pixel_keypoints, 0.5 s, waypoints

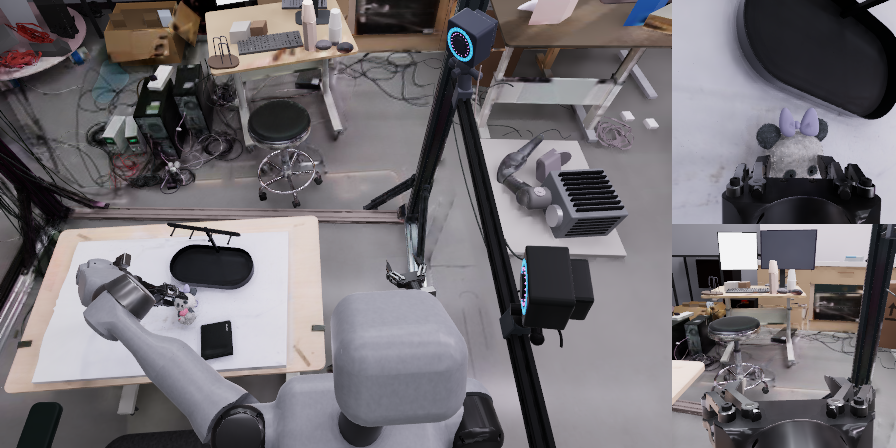R 210 111 1339, -22 -63 75, 97 -20 11, 88. L -506 254 1337, 48 38 79, 84 -44 -30, 50. Camera 1307, 0 -56 -83

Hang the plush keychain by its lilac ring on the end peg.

L317605511355613511341623509
